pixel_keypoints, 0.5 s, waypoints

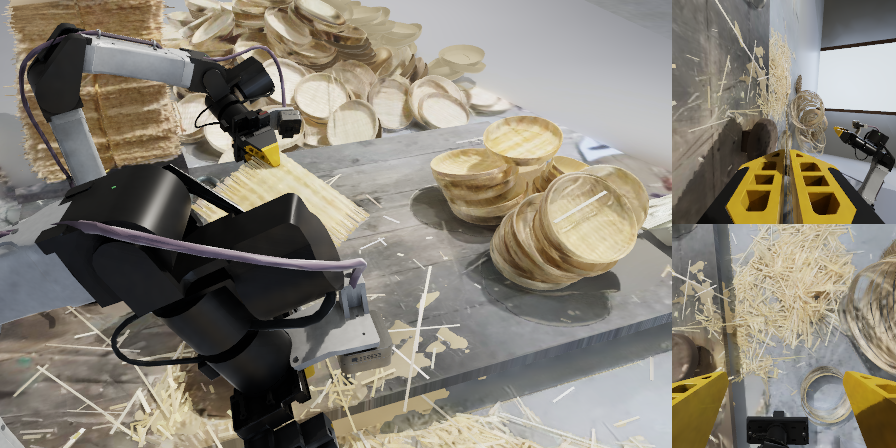R -19 165 527, 45 65 61, 23 57 -79, 94. L -111 -109 1061, 60 70 -39, 16 -58 -80, 2. Camera 738, 0 -82 -57

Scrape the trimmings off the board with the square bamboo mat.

L389279538439334590438338588
